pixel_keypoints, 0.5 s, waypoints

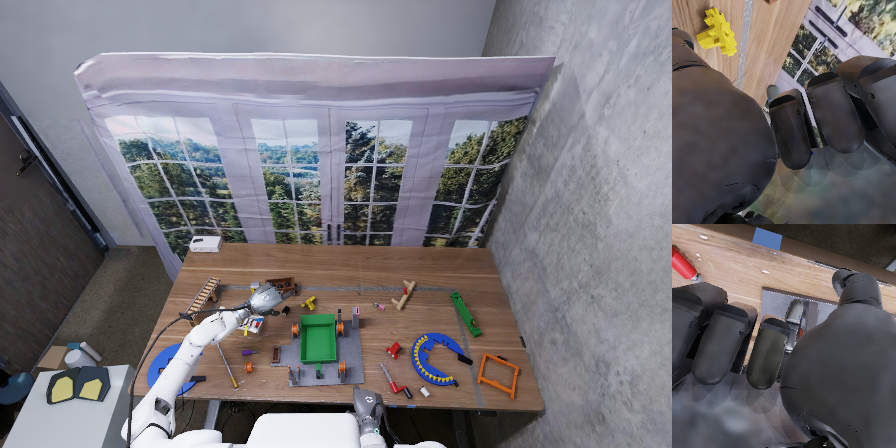R 54 597 1157, -10 60 79, -46 68 -57, 37, tips -74 -138 227, -72 -184 229, -35 -148 128, -15 -150 123, 1 -156 117. L -205 300 1357, 16 16 97, 57 -82 4, 80, tips -67 126 221, -69 220 221, -27 155 120, -5 155 118, 13 161 109. Camera 1312, -1 -70 -71

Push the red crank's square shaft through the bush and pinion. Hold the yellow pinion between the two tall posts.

R530757504528753507518780503t500500500i500500500 L445620515463599513445631515t500500500i500500500
